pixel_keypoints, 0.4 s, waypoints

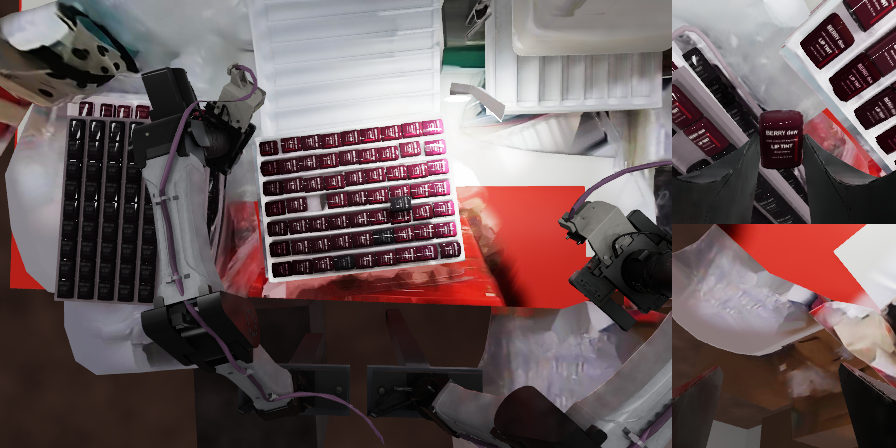R 432 91 630, 5 5 100, 69 -73 0, 87. L -200 -134 782, 21 -24 95, 82 58 -4, 30. Camera 939, -6 -4 -100

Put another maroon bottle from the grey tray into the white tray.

R844603500758628500808549500 L414432470449450476440418476
